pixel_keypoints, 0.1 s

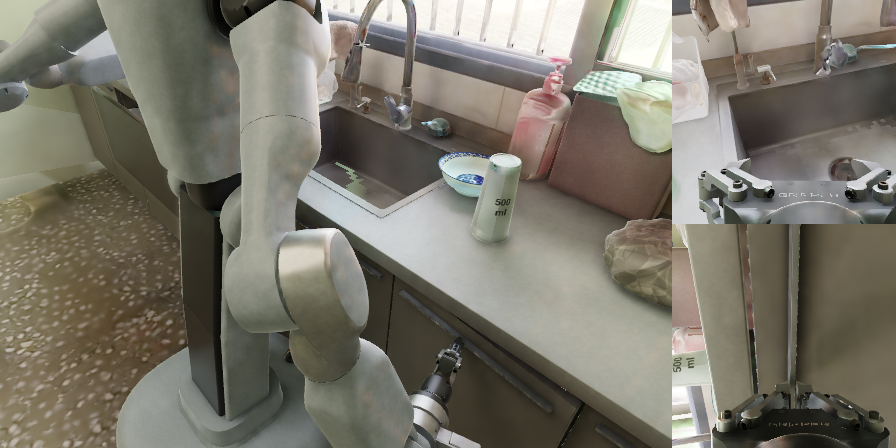R 230 222 844, 49 -37 79, -14 86 49, 7. L -210 -355 1266, 75 24 61, 41 55 -72, 102. Camera 596, 0 -81 -59

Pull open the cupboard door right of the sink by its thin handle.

R594742495619674494616686491
